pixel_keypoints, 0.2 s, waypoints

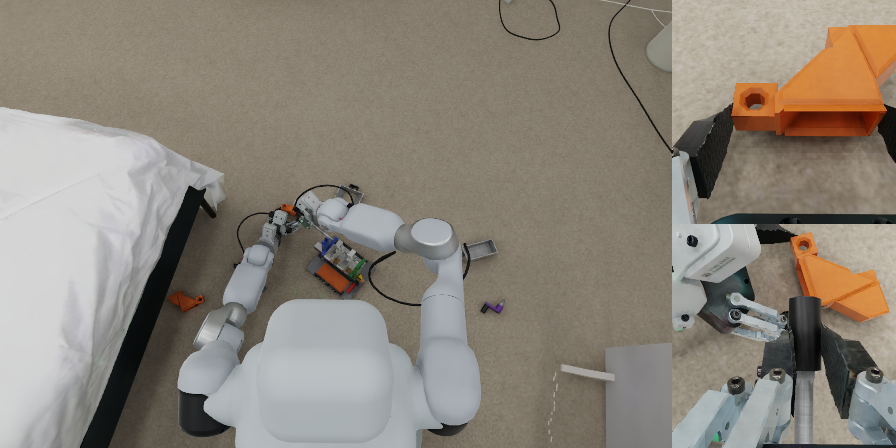R -122 -29 1463, -40 0 92, 62 -74 27, 19. L -176 -52 1582, 29 -59 76, 94 32 -11, 82. Camera 1495, 0 -34 -94

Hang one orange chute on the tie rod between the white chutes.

R478487500464492501469484499 L442502480465480481444469480
